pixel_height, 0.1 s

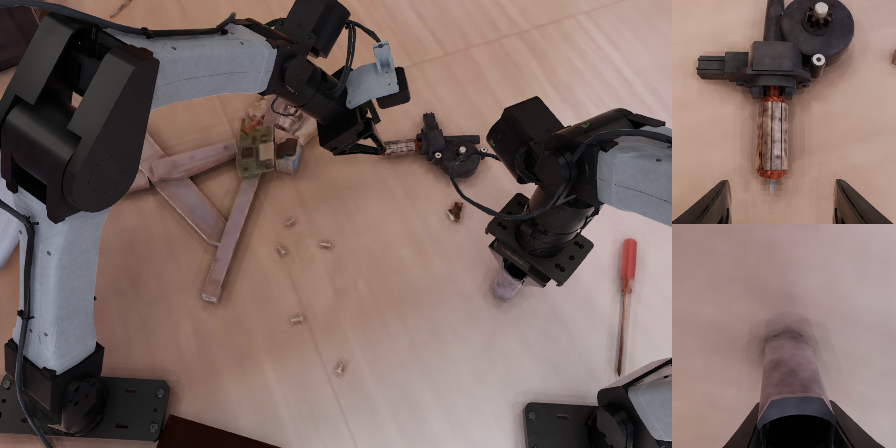R 229 649 289, 0 100 -2, 73 -1 -68, 29. L 57 646 498, 65 75 8, 12 0 -99, 50. Camera 709, 0 88 48, 100 0 0

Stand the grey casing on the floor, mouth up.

R518269060500500500526 L375132063500500500499
